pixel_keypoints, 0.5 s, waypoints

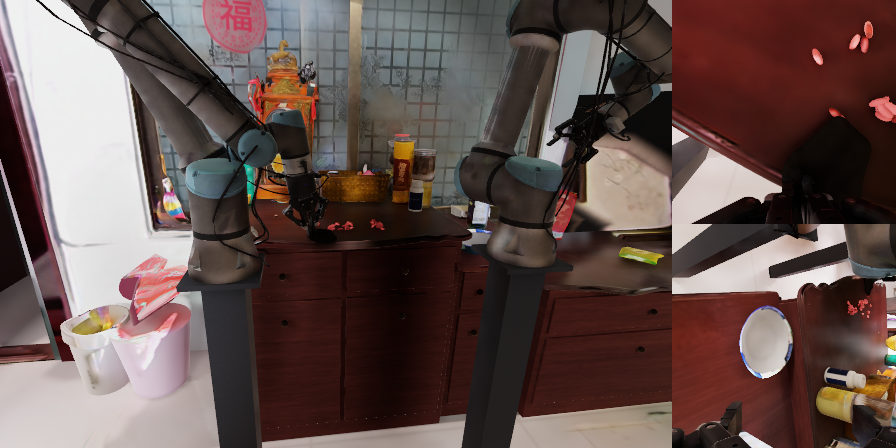R 724 -223 1125, -74 62 26, -66 -73 -17, 88. L -68 22 947, 16 91 38, 88 -31 36, 9. Camera 445, 1 -95 -30

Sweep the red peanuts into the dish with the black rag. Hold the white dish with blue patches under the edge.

L453449516466508508460511515
